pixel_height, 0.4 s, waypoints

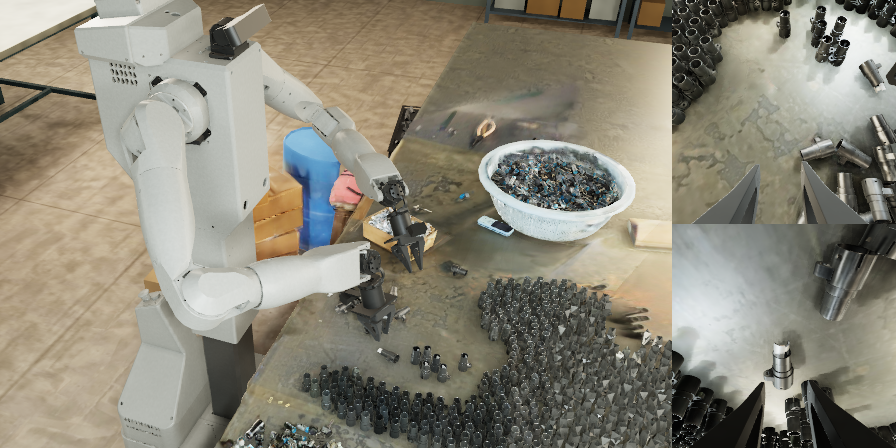R 113 1246 1333, 21 96 -18, 69 -2 72, 32. L 211 1180 1520, 29 71 -64, -92 1 -40, 30. Camera 1310, 0 56 83, 100 0 0

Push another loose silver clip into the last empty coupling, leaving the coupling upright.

R385351017499499501499 L415267130500500500501
